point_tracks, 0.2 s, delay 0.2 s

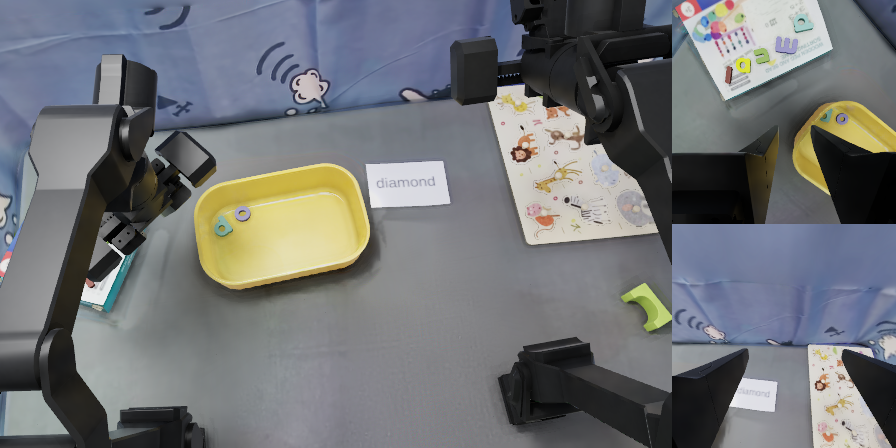R 202 -194 623, -11 -44 89, 99 -15 5, 85. L -227 -3 679, -15 27 95, 64 -71 30, 30. Camera 784, 1 -38 -93
0: (566.8, 72.0, 0.516)
1: (469.8, 58.0, 0.620)
2: (560.7, 45.5, 0.625)
10: (131.5, 189.9, 0.565)
11: (165.8, 207.5, 0.687)
12: (135.8, 236.0, 0.672)

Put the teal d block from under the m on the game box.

0: (566.9, 72.2, 0.516)
1: (469.8, 58.1, 0.620)
2: (560.7, 45.4, 0.625)
10: (228.6, 197.1, 0.664)
11: (234.0, 206.8, 0.785)
12: (213.1, 235.0, 0.769)
